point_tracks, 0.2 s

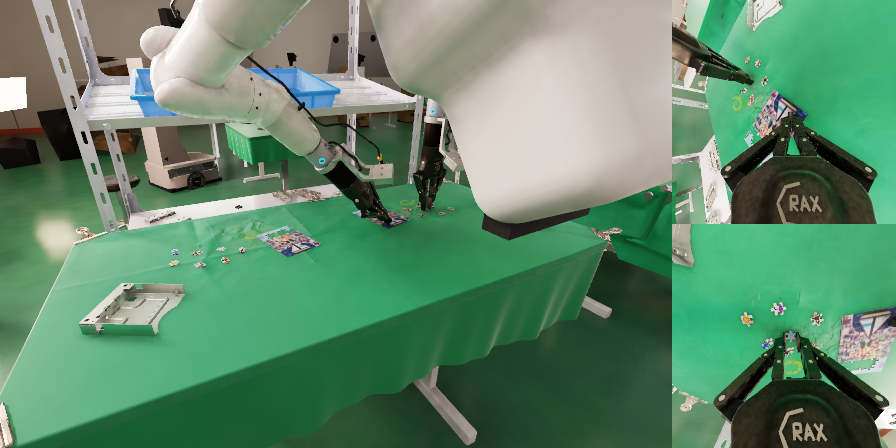R 272 -55 1036, 0 92 40, -86 20 -47, 18. L 140 -12 936, 63 52 57, -14 80 -58, 0. Camera 381, 0 -92 -40
0: (430.6, 166.5, 0.988)
1: (430.6, 204.6, 1.045)
2: (421.5, 206.8, 1.027)
10: (361.4, 194.5, 0.867)
11: (387.1, 222.7, 0.930)
12: (387.5, 216.8, 0.942)

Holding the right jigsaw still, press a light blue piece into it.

0: (424.1, 160.5, 0.979)
1: (422.7, 199.6, 1.033)
2: (416.8, 201.0, 1.021)
10: (361.3, 194.3, 0.867)
11: (387.0, 222.6, 0.930)
12: (387.4, 216.7, 0.942)
